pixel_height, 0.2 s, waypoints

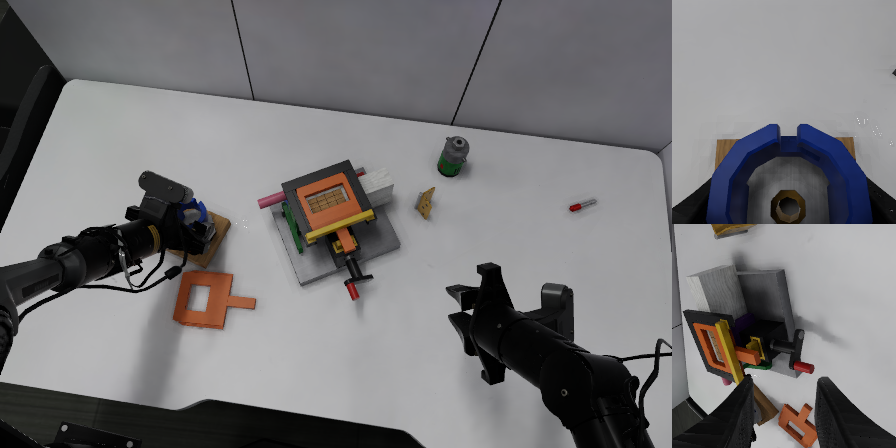R 160 654 159, -31 79 54, 10 59 -80, 31. L -250 813 344, 26 80 54, 90 0 -43, 62. Camera 870, 0 92 38, 100 0 0

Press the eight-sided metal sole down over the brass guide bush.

R460303216500501499501 L190219062502499498458
